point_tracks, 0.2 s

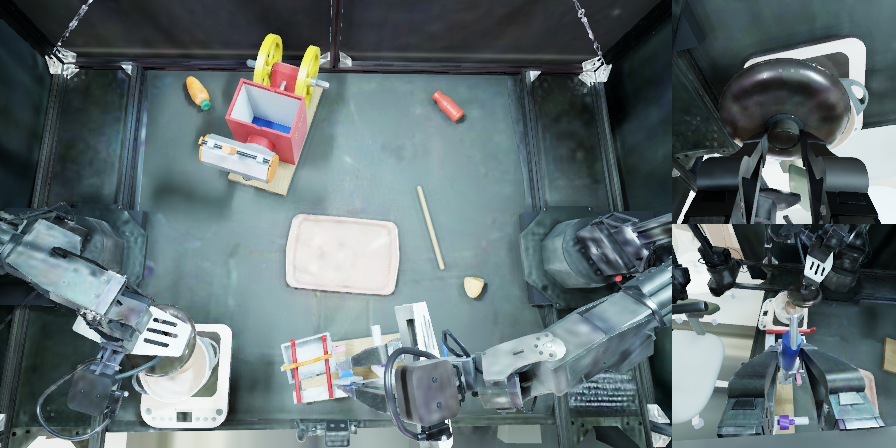R 12 179 496, -89 20 40, -14 -97 19, 15. L -287 187 665, -14 52 84, 97 25 1, 23. Camera 850, 4 -22 -97
0: (447.8, 370.1, 0.448)
1: (347.9, 392.1, 0.493)
2: (343.8, 361.4, 0.500)
10: (133.8, 317.2, 0.564)
11: (167.2, 345.8, 0.665)
12: (140.7, 339.1, 0.665)

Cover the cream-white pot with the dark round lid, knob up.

0: (447.8, 369.9, 0.448)
1: (347.1, 385.5, 0.495)
2: (344.7, 367.8, 0.498)
10: (137.1, 333.0, 0.560)
11: (163.8, 358.4, 0.661)
12: (151.5, 355.2, 0.661)
